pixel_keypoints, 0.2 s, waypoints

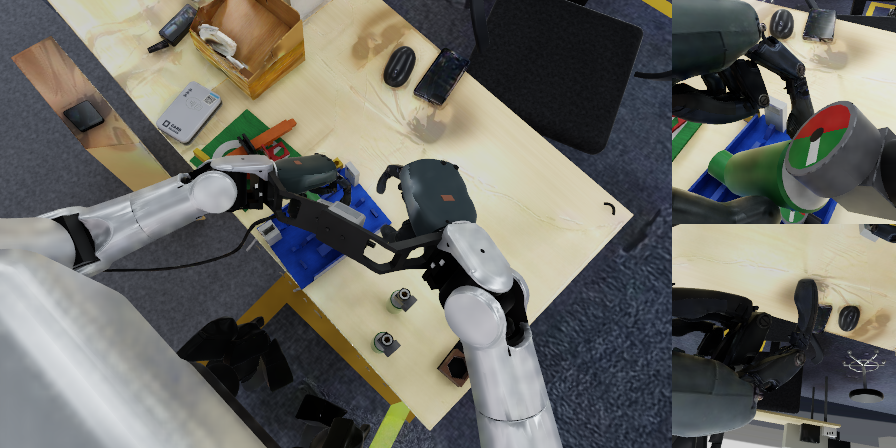R 67 -22 631, -32 10 94, -13 -99 7, 34, tips 23 105 128, 3 149 141, -23 94 76, -48 99 82, -69 120 74. L -2 -14 779, 44 65 62, -74 65 -16, 32, tips 20 -63 79, 9 -139 139, -18 -102 65, -33 -120 76, -54 -128 64. Camera 901, 0 -30 -95

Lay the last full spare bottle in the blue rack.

R641512550584553534583490537t500501500 L462431500480499532489488525
